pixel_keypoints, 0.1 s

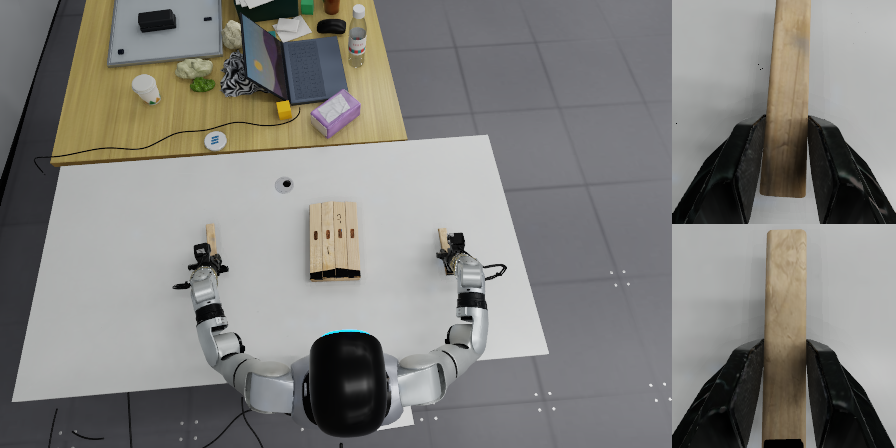R 314 79 1151, -4 -21 98, 100 -6 3, 24. L -349 94 1145, -15 -32 94, 97 -21 8, 24. Camera 1132, -1 -39 -92

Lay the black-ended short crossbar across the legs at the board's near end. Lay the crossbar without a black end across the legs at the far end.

R624561499603542499616541499 L371578500384547499372551500
